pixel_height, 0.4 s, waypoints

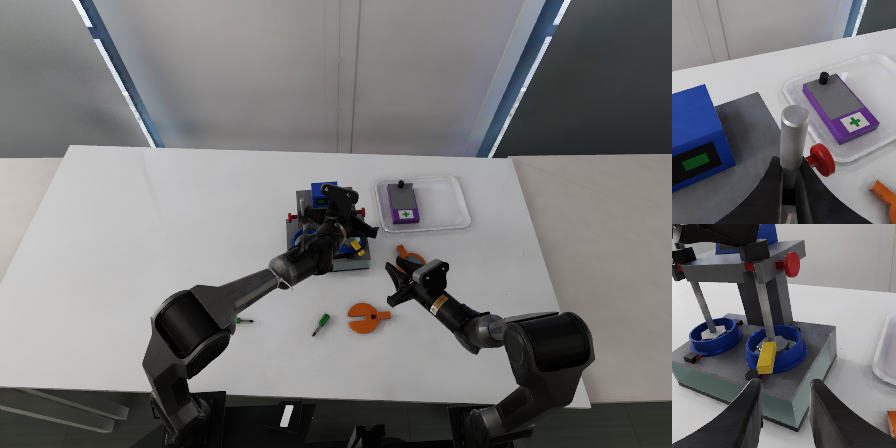R 147 824 425, -60 21 77, 80 17 57, 27. L 40 755 533, 30 51 81, 94 1 -35, 10. Camera 960, 1 84 55, 100 -1 0

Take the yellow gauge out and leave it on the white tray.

R376261111503510481507 L350202236501499500496
